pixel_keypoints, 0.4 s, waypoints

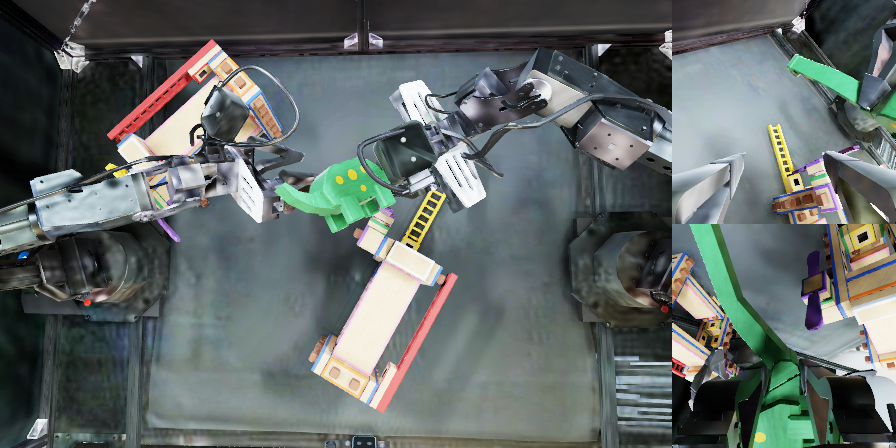R 64 -56 576, -55 34 76, 46 89 -6, 24. L -39 -77 621, 84 -22 49, 52 57 -64, 57. Camera 862, -6 -10 -99

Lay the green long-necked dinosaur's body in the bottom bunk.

R617363495542422493550443496 L383407469482407488449389504
